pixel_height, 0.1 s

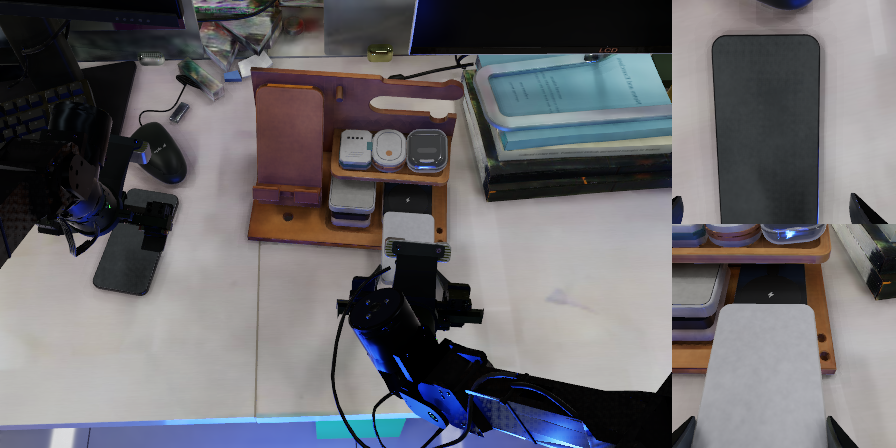R 96 792 371, 7 50 86, 100 0 -7, 68. L -273 784 430, 4 97 26, 98 0 -18, 87. Camera 854, 1 87 49, 100 -1 0

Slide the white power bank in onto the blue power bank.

R407262058498499500480 L122231069500500500501
